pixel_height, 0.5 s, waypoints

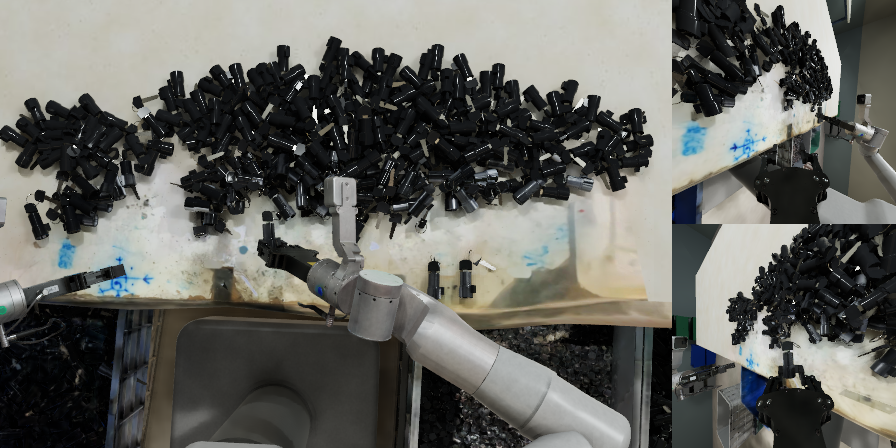R -106 1203 64, -59 73 35, 78 62 2, 29. L -362 1190 24, 77 58 27, 59 -81 5, 42. Camera 1292, -1 100 8, 100 1 0

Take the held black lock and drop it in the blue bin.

R235240101499502526471 L133250114501506490501
